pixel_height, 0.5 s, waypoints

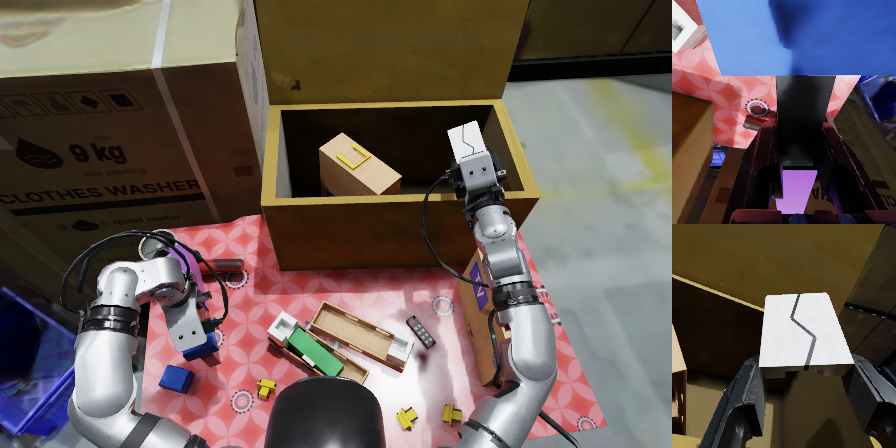R 244 558 515, -3 5 100, 91 -40 5, 53. L -266 709 287, -6 99 15, -93 0 -37, 22. Camera 899, 0 83 55, 100 0 0

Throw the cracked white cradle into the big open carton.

R477152346497508515459 L192307190500500500478
